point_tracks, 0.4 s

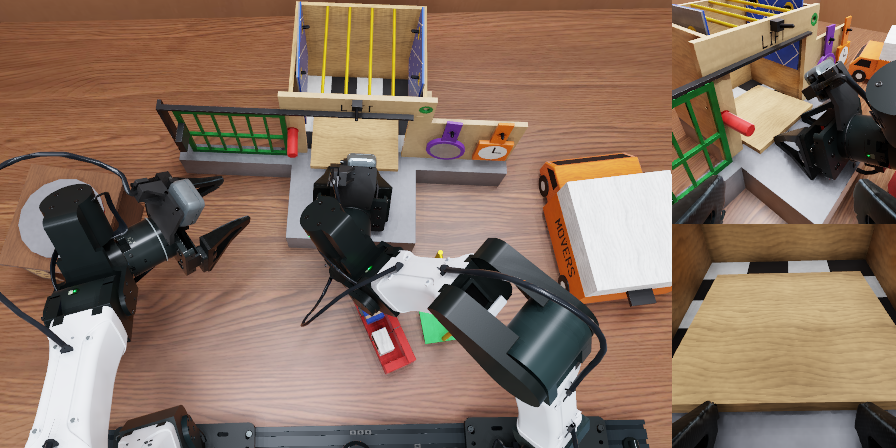R 26 -77 903, 4 -74 67, 100 5 0, 68. L -142 -26 741, 79 -46 41, 58 76 -27, 60. Camera 893, 0 -33 -94
0: (350.8, 232.2, 0.823)
1: (324.5, 173.8, 0.903)
2: (380.4, 176.5, 0.903)
10: (140.8, 247.9, 0.692)
11: (243.4, 227.5, 0.730)
12: (210.6, 180.9, 0.752)

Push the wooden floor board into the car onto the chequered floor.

0: (351.5, 222.5, 0.835)
1: (325.6, 166.4, 0.917)
2: (381.5, 168.6, 0.915)
10: (140.9, 247.9, 0.692)
11: (243.5, 227.6, 0.730)
12: (210.6, 180.9, 0.752)
